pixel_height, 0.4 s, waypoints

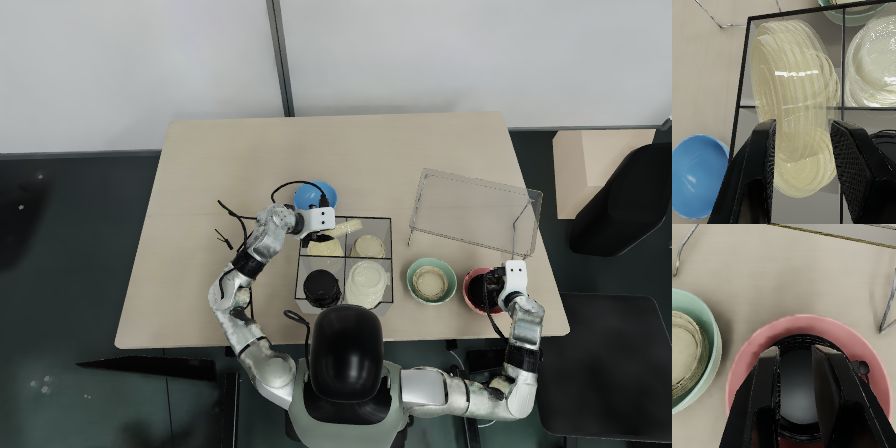R 385 963 398, -10 63 77, 99 8 6, 18. L -19 848 473, 69 69 22, 5 26 -96, 30. Camera 1078, -1 86 50, 100 1 0

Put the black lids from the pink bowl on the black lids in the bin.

R506288082468517495501 L317232203519504523470
